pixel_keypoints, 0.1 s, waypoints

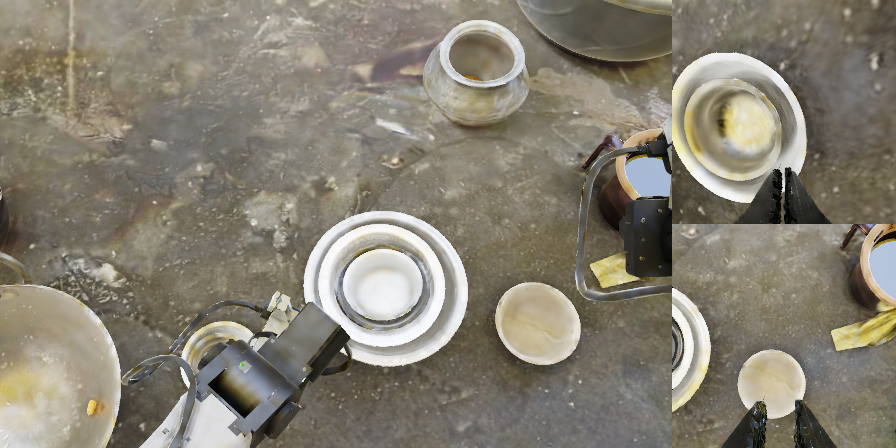R 296 4 567, -3 -8 100, 100 -4 2, 17. L -107 190 726, -22 12 97, 88 46 14, 5. Camera 825, 0 -42 -91

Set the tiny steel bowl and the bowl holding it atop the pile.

R871525501783508501814505500 L413748489417715493402704493
